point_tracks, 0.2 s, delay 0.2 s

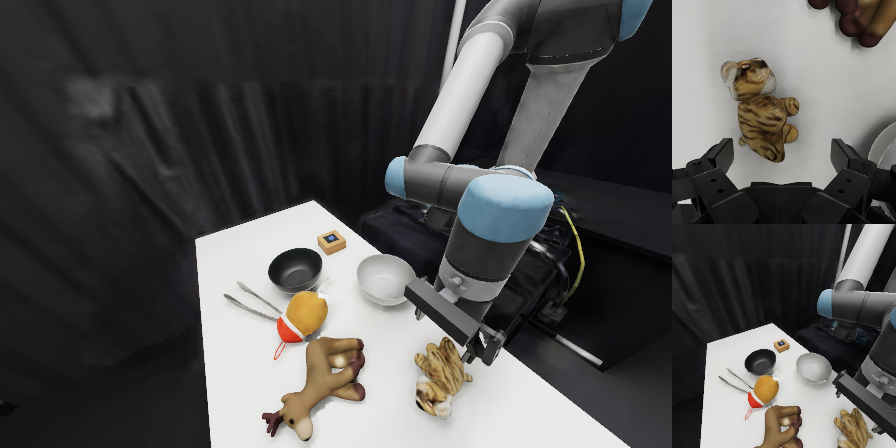R 200 211 373, 6 83 55, -55 -44 72, 85. Camera 524, -6 -83 -56
0: (459.5, 295.1, 0.307)
1: (469.7, 360.7, 0.335)
2: (417.9, 313.8, 0.410)

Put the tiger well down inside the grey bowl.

0: (474.1, 312.6, 0.304)
1: (483.9, 376.2, 0.334)
2: (427.7, 327.8, 0.406)
